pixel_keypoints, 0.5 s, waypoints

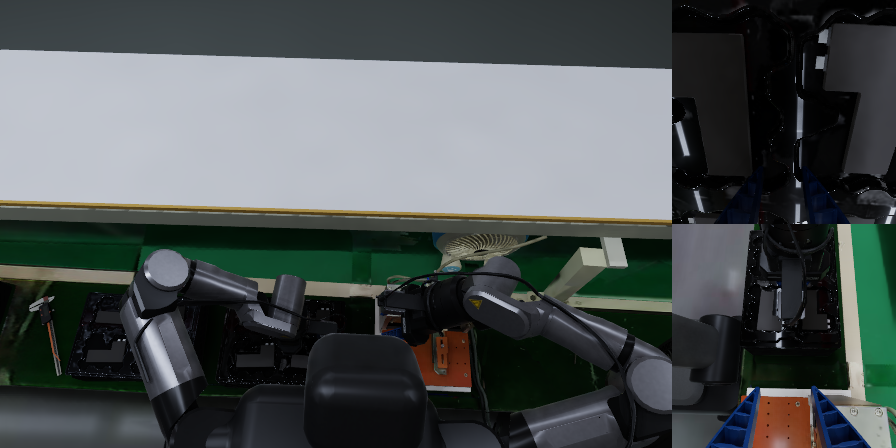R 110 215 1024, -59 37 72, 0 -89 46, 39. L -115 290 1220, -1 42 91, -3 91 -42, 28. Camera 1363, 1 -42 -91

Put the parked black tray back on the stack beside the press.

R591628500551666501550630498 L428637460433671463435638466
